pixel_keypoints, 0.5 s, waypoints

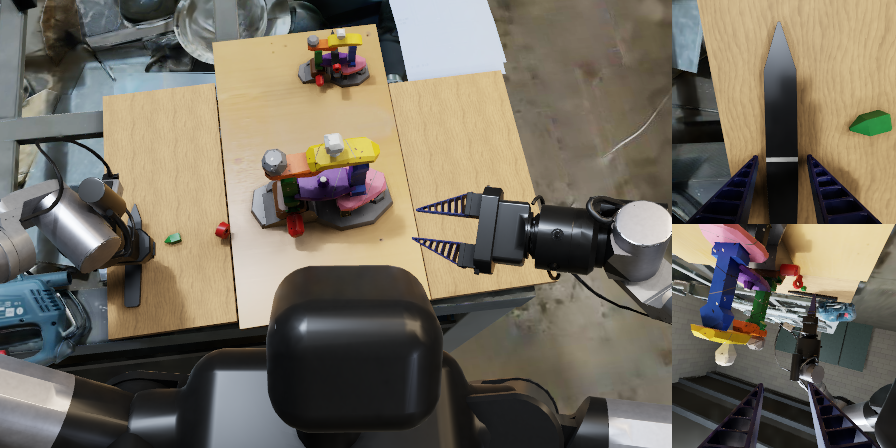R 124 2 890, -90 -10 42, -16 98 -9, 40. L -359 61 1085, -3 17 98, 100 -7 4, 45. Camera 1063, 1 -33 -94

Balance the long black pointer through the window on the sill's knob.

R668516500588470500582534500 L275538501308549500288551501
